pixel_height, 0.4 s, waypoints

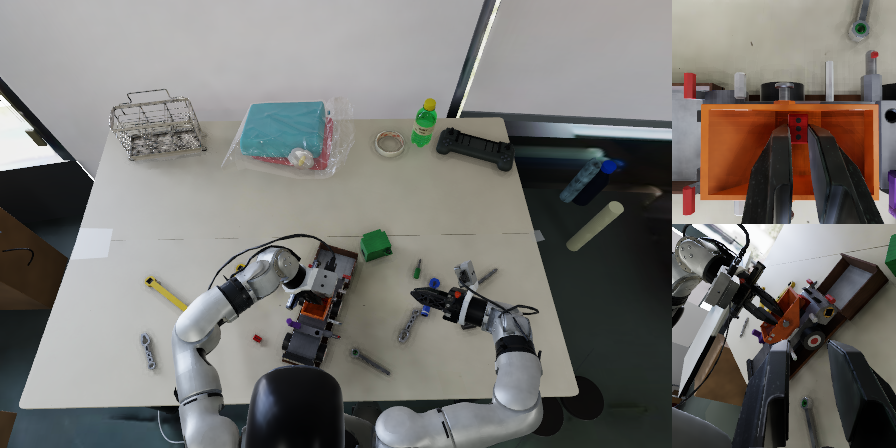R 173 835 295, -88 26 41, 45 74 49, 22. L -27 906 305, 49 86 -15, -31 1 -95, 11. Camera 995, 1 88 48, 100 -1 0

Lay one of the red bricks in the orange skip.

R418293160500500500499 L321300083499500501489
